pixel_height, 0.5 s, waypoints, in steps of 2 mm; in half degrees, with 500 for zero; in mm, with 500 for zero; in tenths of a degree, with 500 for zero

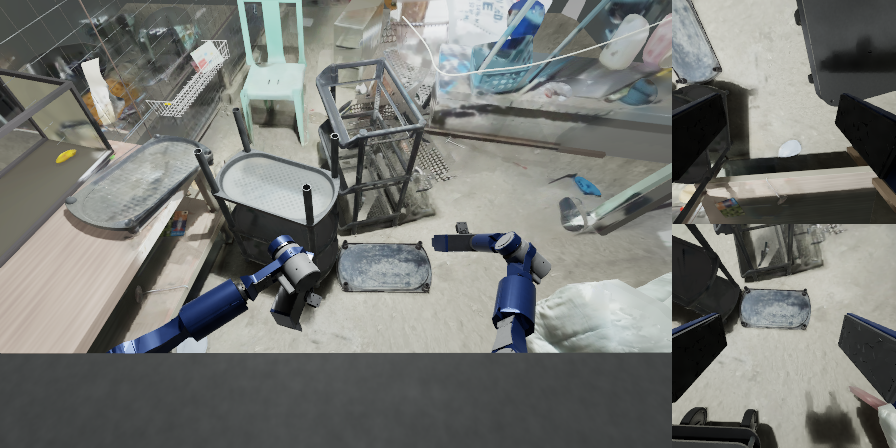R 342 810 496, -2 85 53, 100 1 3, 86. L -80 809 288, 5 100 -2, -29 -1 -96, 86. Base. Camera 1544, 1 82 57, 100 -1 0

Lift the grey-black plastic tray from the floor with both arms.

R450242367 L303310367 B521490500
